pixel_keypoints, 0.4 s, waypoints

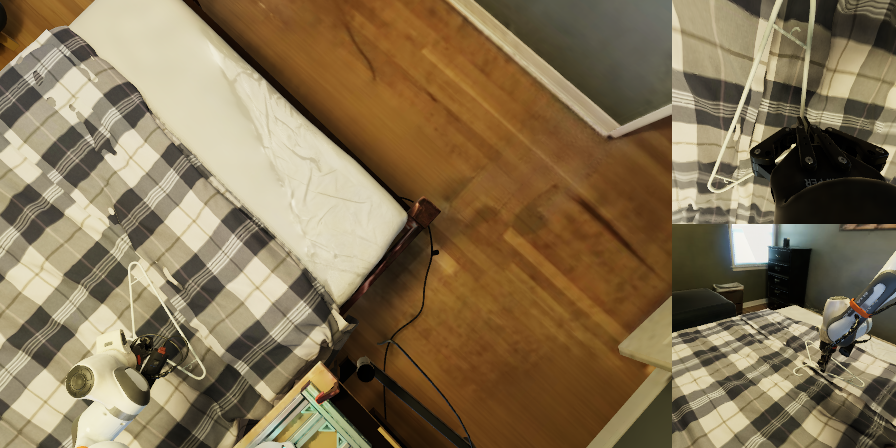R -561 382 1250, 1 12 99, -48 87 -10, 6. Camera 1445, 0 -7 -100

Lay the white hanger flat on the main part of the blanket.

R259730572281710565279718566
